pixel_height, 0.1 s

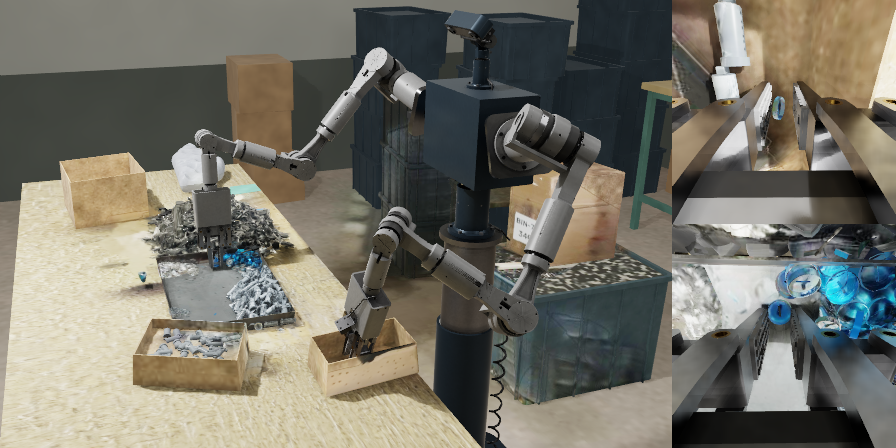R -324 825 1965, 3 100 -9, 94 1 34, 17. L 33 818 1452, -18 92 36, -41 -40 82, 16. Camera 845, 0 34 94, 100 0 0

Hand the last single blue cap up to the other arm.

R216260025500500500496 L352353027500500500501
